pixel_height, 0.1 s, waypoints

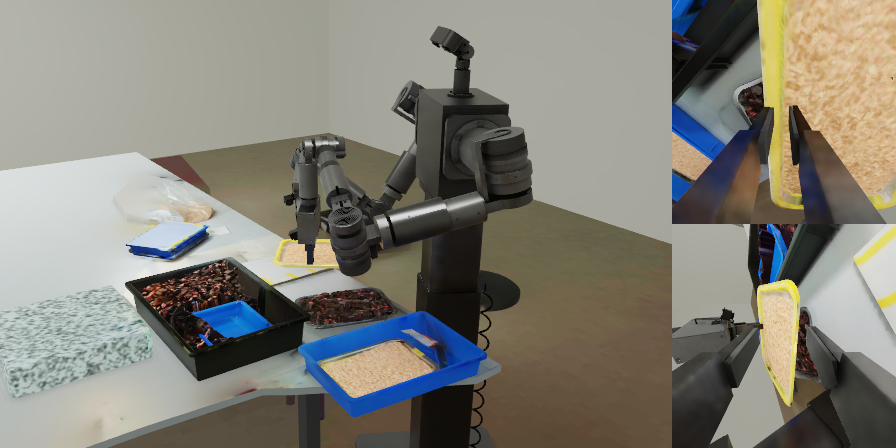R -107 667 1874, -6 50 -86, 3 87 50, 38. L -68 703 1654, 1 100 1, 7 -1 100, 12. Camera 863, 0 34 94, 100 0 0

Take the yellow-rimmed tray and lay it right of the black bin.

R306223186501500501498 L310259160500500499488
